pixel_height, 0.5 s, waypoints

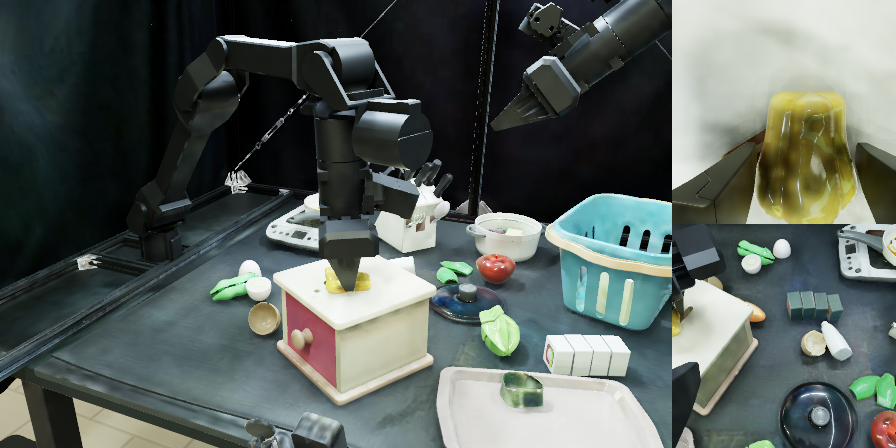R 213 125 700, -69 66 31, 41 1 91, 86. L 12 298 615, 5 100 1, 3 0 -100, 41. Camera 426, 0 36 93, 100 0 0

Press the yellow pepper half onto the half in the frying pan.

R508116301 L343244158496497496495
